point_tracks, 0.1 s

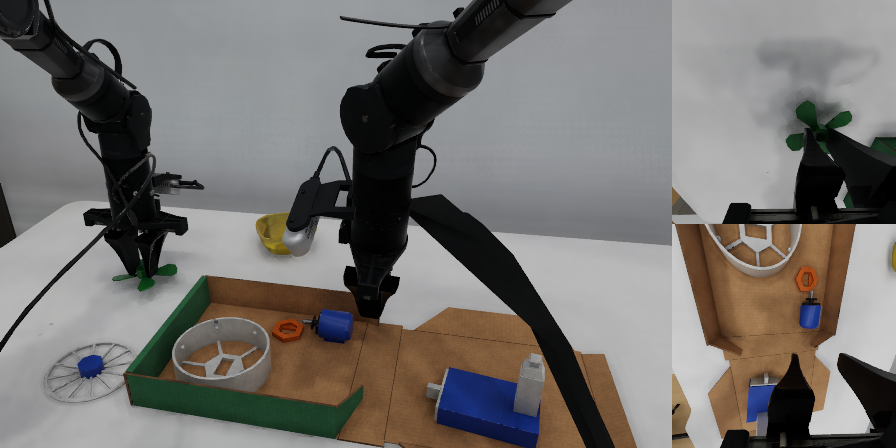R 42 73 611, -1 77 64, 20 -63 75, 52. L -275 60 777, -1 90 43, 98 9 -18, 22. Camera 435, 0 -89 -45
0: (379.8, 204.3, 0.534)
1: (368.1, 312.8, 0.584)
2: (377.4, 266.5, 0.638)
10: (130.5, 187.6, 0.726)
11: (157.2, 267.6, 0.773)
12: (130.1, 264.4, 0.781)

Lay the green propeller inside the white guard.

0: (440.6, 229.5, 0.488)
1: (411.9, 332.1, 0.557)
2: (419.3, 263.6, 0.609)
10: (129.6, 157.0, 0.695)
11: (150.8, 240.8, 0.746)
12: (137.4, 239.3, 0.750)
